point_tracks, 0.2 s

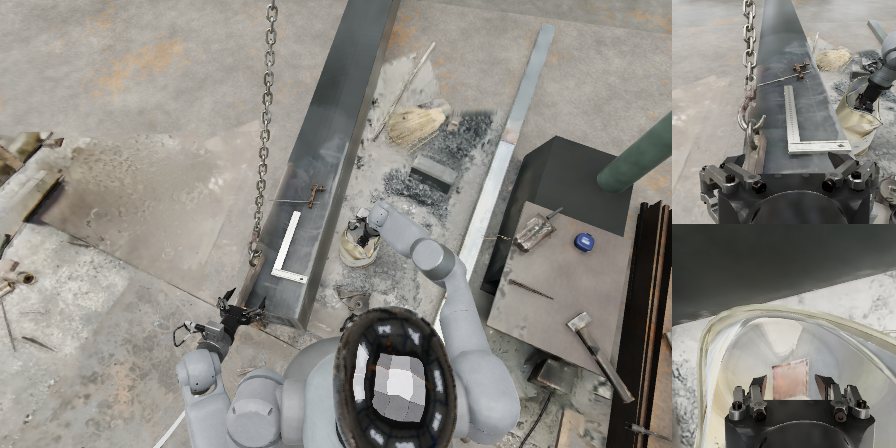R 101 70 1562, -20 32 93, 48 -80 38, 58. L -261 210 1162, 23 -48 85, 96 25 -12, 97. Camera 1546, -2 -41 -91
0: (368.8, 232.3, 1.451)
1: (356.4, 248.8, 1.547)
2: (365.0, 233.5, 1.576)
10: (232.6, 320.0, 1.061)
11: (268.5, 297.9, 1.155)
12: (232.8, 287.6, 1.169)

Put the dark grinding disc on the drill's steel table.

0: (369.1, 232.8, 1.451)
1: (356.7, 249.3, 1.548)
2: (365.3, 233.9, 1.577)
